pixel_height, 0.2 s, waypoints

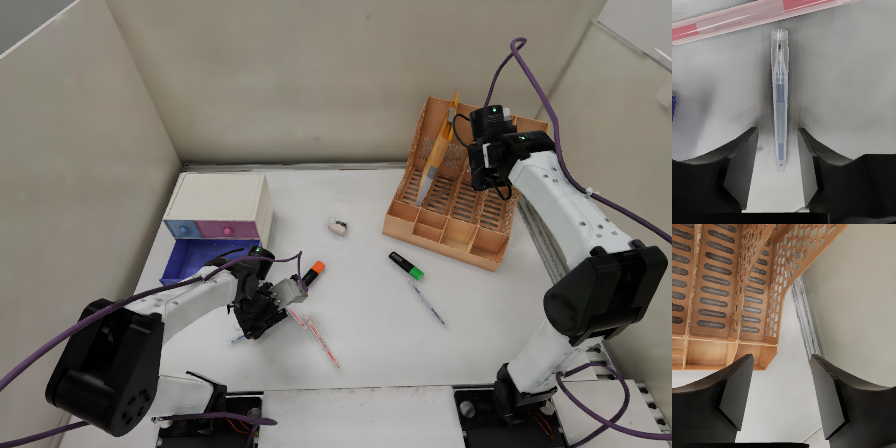R 381 532 551, 52 61 60, 84 -48 -24, 54. L -194 779 306, 14 99 8, 49 0 -87, 40. Camera 795, 0 78 62, 100 0 0

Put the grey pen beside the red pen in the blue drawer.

R503181263500500500501 L255330009499498500499
